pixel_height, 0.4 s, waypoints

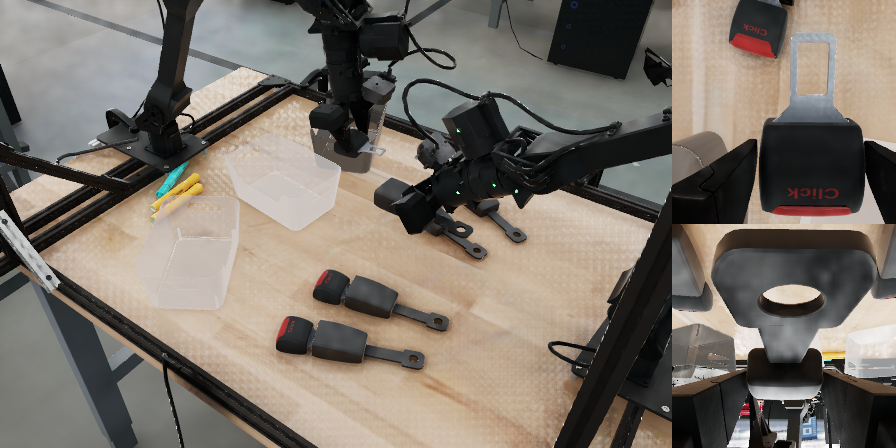R 110 572 730, -61 61 50, -63 0 -78, 50. L 33 562 888, 15 98 -10, -53 0 -85, 50. Camera 705, 0 65 76, 100 0 0

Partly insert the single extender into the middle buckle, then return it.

R407199133500500500459 L347101129502466504459
